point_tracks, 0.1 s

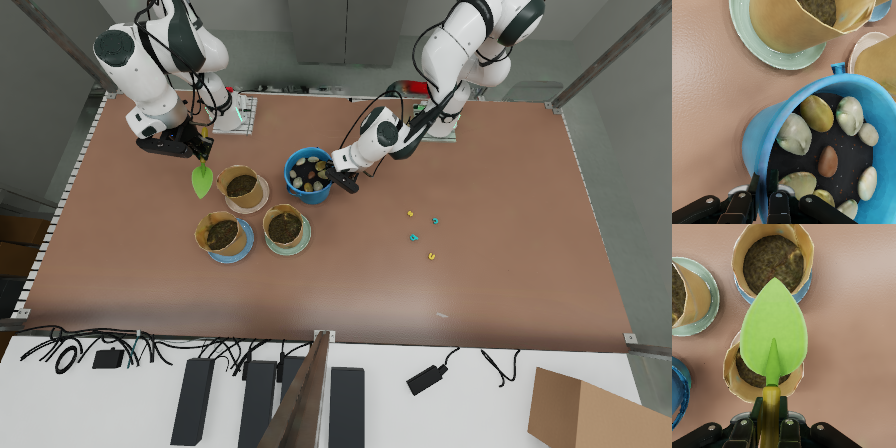R -423 -217 787, -6 31 95, -99 -14 -1, 17. L -16 -173 975, -46 21 86, -80 -52 -30, 11. Camera 1047, 1 -31 -95
0: (182.2, 130.0, 0.673)
1: (208.2, 156.3, 0.787)
2: (196.5, 154.6, 0.786)
10: (347.1, 167.4, 0.871)
11: (328.8, 177.7, 0.970)
12: (335.1, 182.2, 0.980)

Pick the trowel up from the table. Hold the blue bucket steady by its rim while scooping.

0: (192.5, 131.5, 0.645)
1: (217.1, 156.3, 0.761)
2: (210.8, 155.3, 0.762)
10: (347.0, 167.3, 0.871)
11: (329.8, 178.4, 0.972)
12: (334.0, 181.4, 0.978)
